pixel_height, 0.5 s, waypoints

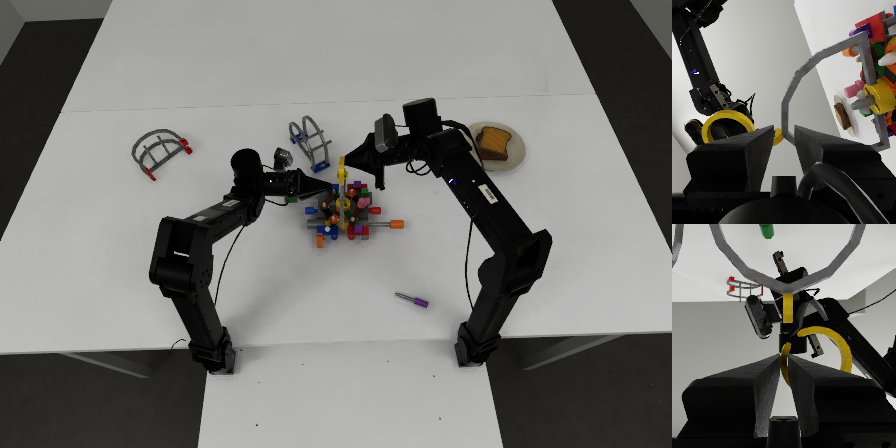R 9 669 531, -94 34 6, -6 0 -100, 7. L -39 738 511, 100 0 -6, 2 92 40, 20. Camera 908, -2 87 49, 100 2 0

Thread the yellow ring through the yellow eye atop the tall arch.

R347164227500499500493 L338187170500499500501
